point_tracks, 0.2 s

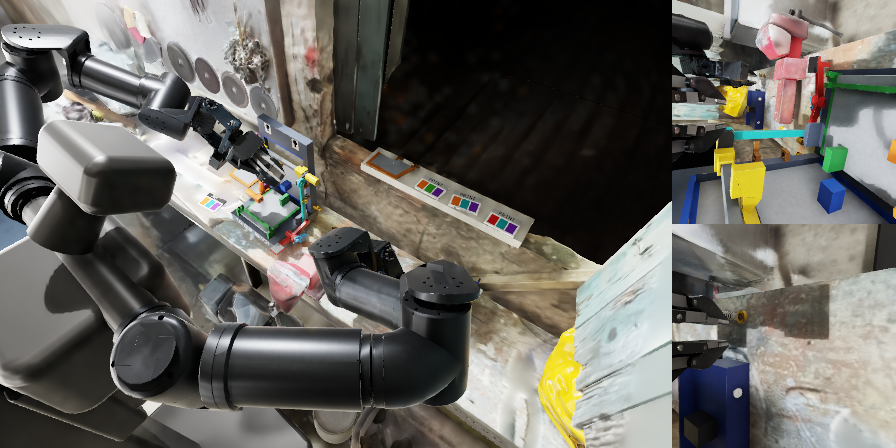R 146 215 806, 40 77 50, 59 -64 50, 17. L -147 -116 890, 75 64 17, 45 -68 58, 20. Camera 824, 0 -64 -77
0: (383.3, 283.8, 0.746)
1: (397.2, 326.9, 0.797)
2: (405.5, 314.1, 0.815)
10: (237.7, 143.8, 0.870)
11: (280.8, 171.9, 0.902)
12: (271.8, 181.8, 0.878)

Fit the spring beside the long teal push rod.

0: (396.1, 301.0, 0.731)
1: (406.6, 346.8, 0.777)
2: (416.7, 334.6, 0.794)
10: (237.7, 143.7, 0.869)
11: (280.8, 171.9, 0.901)
12: (271.8, 181.8, 0.878)
